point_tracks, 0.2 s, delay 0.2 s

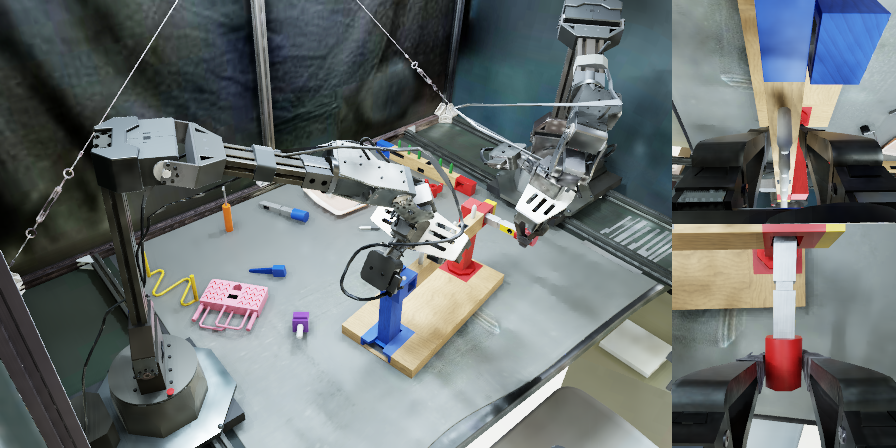R 326 23 968, -14 64 75, 68 -49 55, 23. L 161 49 922, 32 46 83, -76 -40 52, 20. Camera 755, 0 -80 -60
0: (558.4, 188.6, 0.877)
1: (521.3, 243.8, 0.956)
2: (533.9, 231.0, 0.980)
10: (420.5, 219.4, 0.823)
11: (425.2, 249.0, 0.932)
12: (446.0, 259.5, 0.911)

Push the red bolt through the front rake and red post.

0: (541.4, 184.6, 0.888)
1: (509.0, 234.3, 0.976)
2: (515.3, 228.6, 0.986)
10: (419.1, 219.4, 0.824)
11: (429.0, 251.6, 0.928)
12: (439.4, 256.8, 0.918)
